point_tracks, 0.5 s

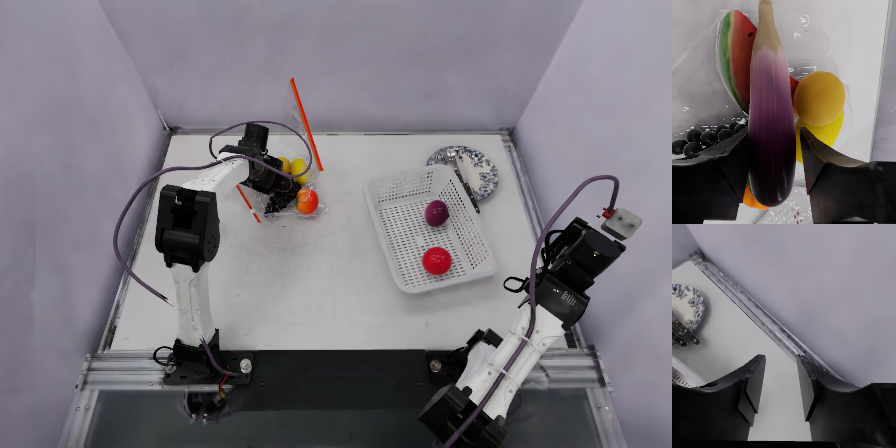R 499 50 779, 66 -39 64, 71 60 -37, 34. L -181 -130 1101, -4 1 100, 37 -93 2, 50. Camera 944, -1 -52 -86
0: (562.0, 276.1, 0.702)
1: (565.9, 240.0, 0.789)
2: (590.7, 256.3, 0.769)
10: (267.9, 173.6, 0.981)
11: (278.3, 168.2, 1.101)
12: (269.2, 190.4, 1.100)

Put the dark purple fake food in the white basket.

0: (561.9, 276.2, 0.703)
1: (565.8, 240.0, 0.789)
2: (590.9, 256.3, 0.769)
10: (268.9, 173.5, 0.982)
11: (276.9, 175.6, 1.102)
12: (274.3, 181.9, 1.102)
